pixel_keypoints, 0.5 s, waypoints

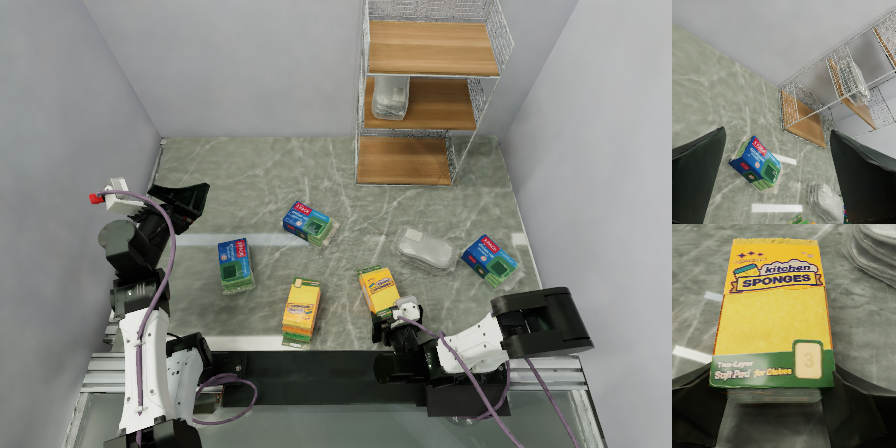R 128 216 965, -26 -69 68, 96 -24 13, 67. L -302 -60 805, 14 -84 53, 68 -30 -67, 85. Camera 974, 1 -51 -86

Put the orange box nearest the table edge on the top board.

R569624382540557395571552389 L335531500367443500346470500
